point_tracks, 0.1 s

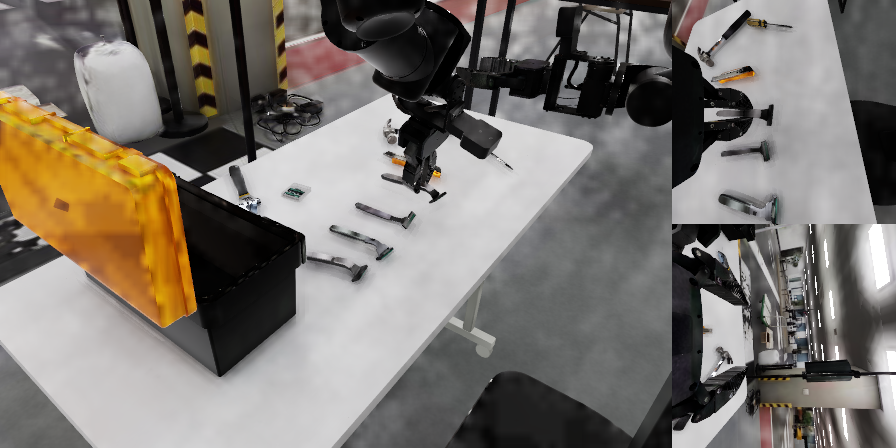R 252 -309 997, -79 -31 53, 61 -39 69, 105. L 157 -79 973, 3 60 80, -68 60 -43, 14. Camera 544, 0 -82 -57
0: (523.3, 77.1, 0.933)
1: (448.9, 73.4, 0.954)
2: (476.7, 62.3, 1.040)
10: (424.2, 137.0, 0.878)
11: (412.1, 188.0, 0.966)
12: (422.7, 178.2, 0.981)

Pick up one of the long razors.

0: (522.8, 77.2, 0.933)
1: (448.3, 73.9, 0.952)
2: (475.6, 62.5, 1.039)
10: (410.7, 128.3, 0.862)
11: (413.3, 177.6, 0.954)
12: (416.5, 169.7, 0.963)
